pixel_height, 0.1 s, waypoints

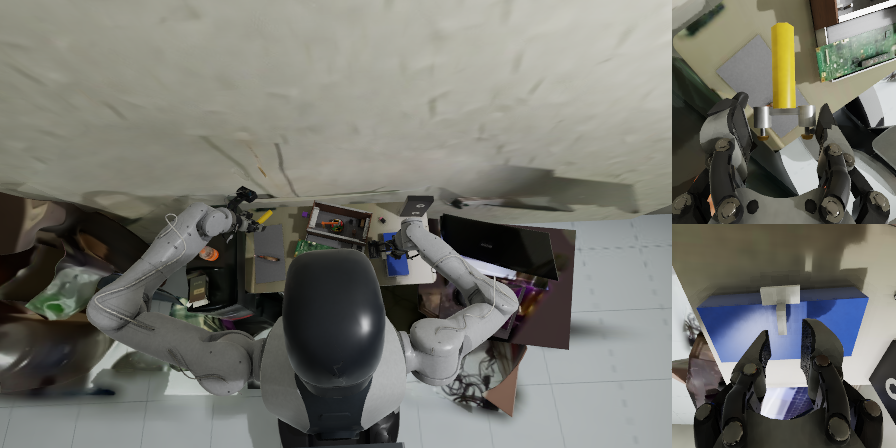R 209 1250 289, -15 99 -1, -7 0 100, 28. L -310 1081 350, 36 91 22, 85 -23 -47, 59. Camera 1280, -1 95 31, 100 2 0

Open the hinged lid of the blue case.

R390252016500500501499 L257225198500500500459
